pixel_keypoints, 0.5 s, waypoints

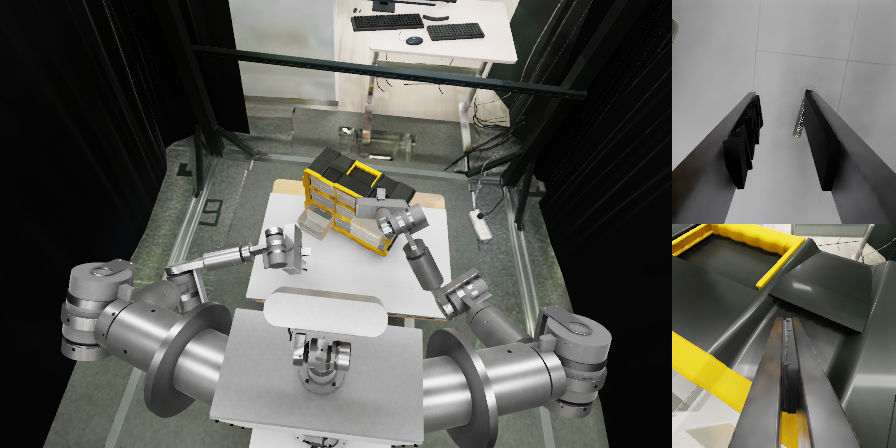R 146 -96 1319, 1 -37 93, 100 5 1, 0. L -128 135 1452, 22 35 91, 2 93 -37, 25. Camera 1394, 3 -52 -86

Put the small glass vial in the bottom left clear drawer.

R544476500 L467538513466569503471550512
